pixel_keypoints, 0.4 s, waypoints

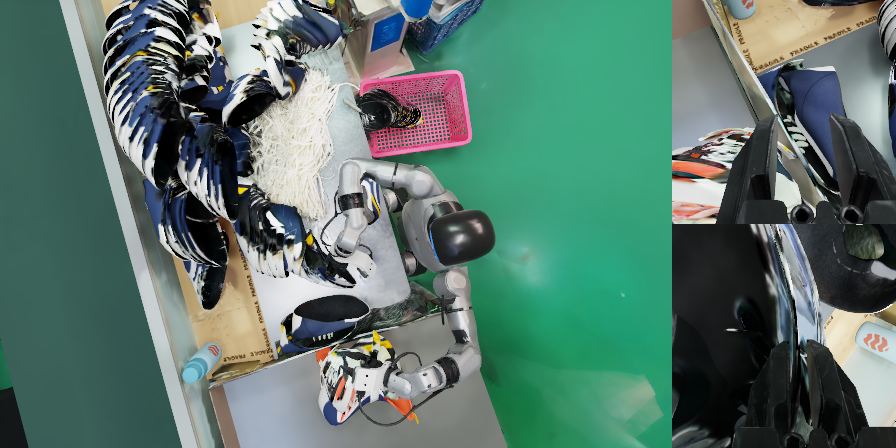R -17 147 1181, -30 63 72, -28 66 -70, 10. L 25 351 1031, -83 -13 55, 17 -98 3, 30. Camera 1322, 0 -4 -100

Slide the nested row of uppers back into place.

R511535503500568499498575505 L551727500511689500508718500
